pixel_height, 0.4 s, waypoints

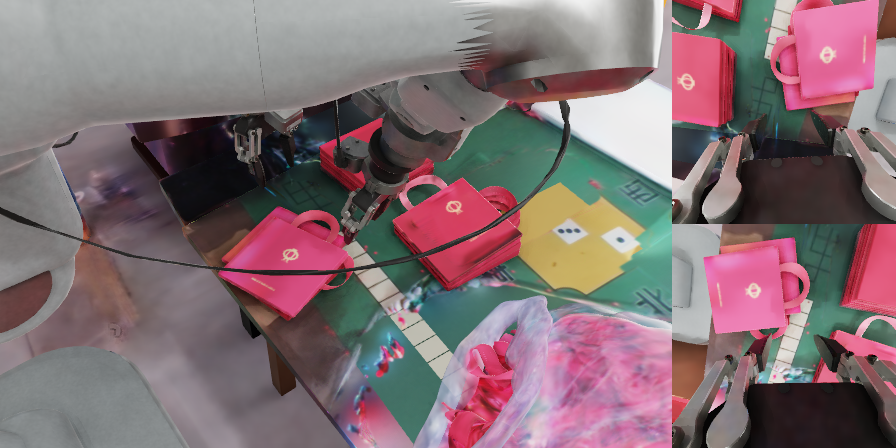R 38 686 633, -20 97 17, 64 0 77, 61. L -96 687 754, 14 98 -11, -63 0 -78, 61. Camera 778, 0 73 68, 100 0 0

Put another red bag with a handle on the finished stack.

R329262093499490499499 L235211093497493497500
